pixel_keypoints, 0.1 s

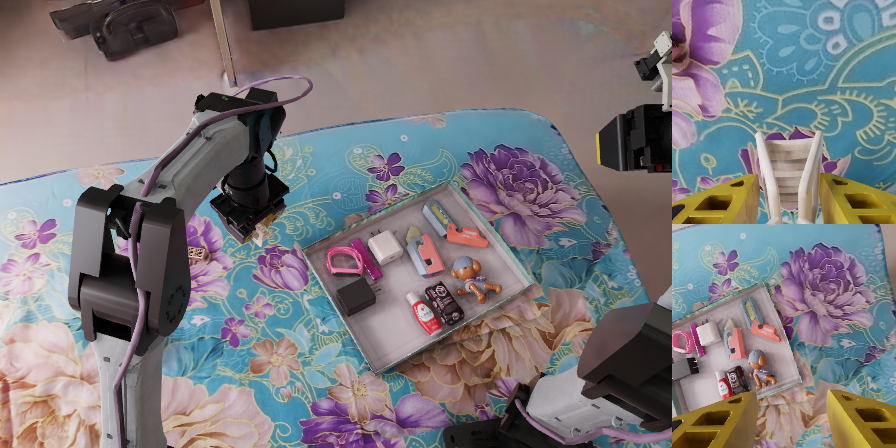R 332 -85 621, -22 3 97, 97 -4 22, 36. L -128 5 858, -2 55 84, 71 -58 40, 30. Camera 808, 0 -51 -86

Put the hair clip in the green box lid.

R869360500766391501803390500 L465449470480505473457528478
